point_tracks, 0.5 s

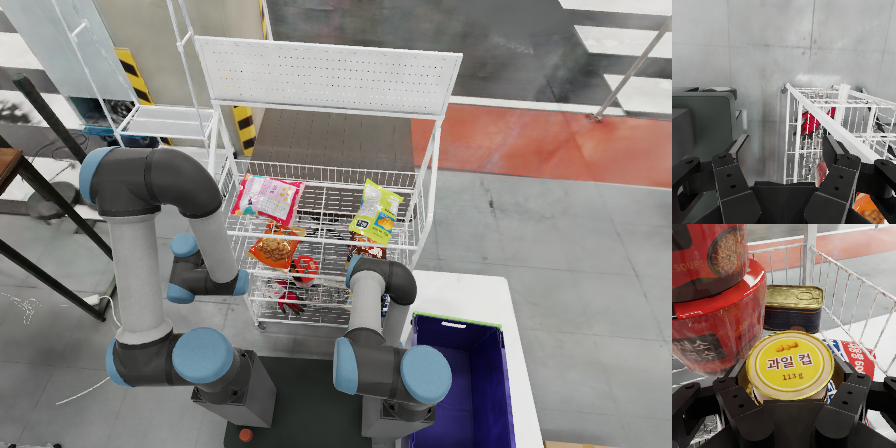R 170 307 1628, 31 -37 88, 92 33 -19, 71. L -438 193 1287, 0 47 88, 3 -88 47, 64. Camera 1943, 3 -57 -82
0: (367.0, 306.2, 1.523)
1: (363.8, 287.7, 1.637)
2: (382.7, 295.0, 1.620)
10: (203.5, 265.5, 1.181)
11: (216.7, 266.7, 1.306)
12: (212.4, 288.8, 1.267)

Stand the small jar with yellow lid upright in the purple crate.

0: (362.7, 312.8, 1.482)
1: (361.2, 293.9, 1.595)
2: (378.0, 300.5, 1.579)
10: (203.5, 265.6, 1.181)
11: (216.7, 266.8, 1.306)
12: (212.4, 288.8, 1.267)
